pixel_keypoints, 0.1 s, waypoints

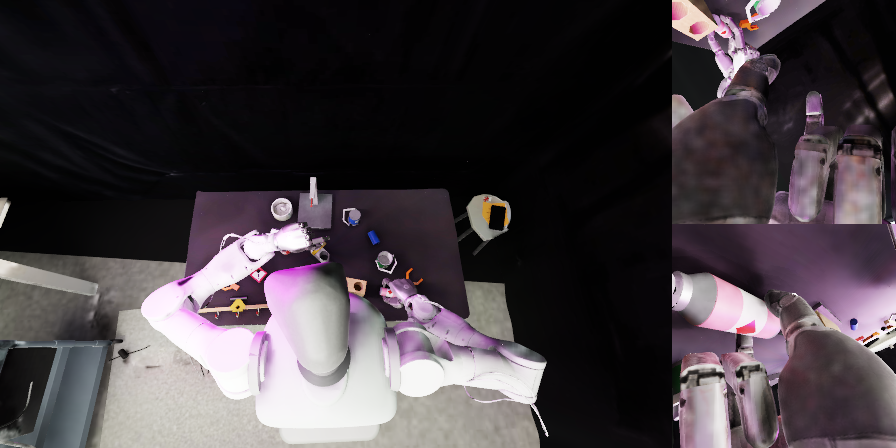R 201 280 1236, -35 32 88, -4 93 -36, 29, tips -42 -78 194, -40 -121 199, -24 -81 96, -2 -80 90, 17 -88 80. L -48 60 1068, 72 1 69, 59 -53 -61, 39, tips -45 73 188, -44 127 194, -24 86 93, -4 87 86, 15 92 76. Camera 1267, 2 -36 -93

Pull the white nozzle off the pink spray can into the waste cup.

R564596500548598496549606504t500501500i500501500 L463530499495523496488531494t500500500i500499500r500500500
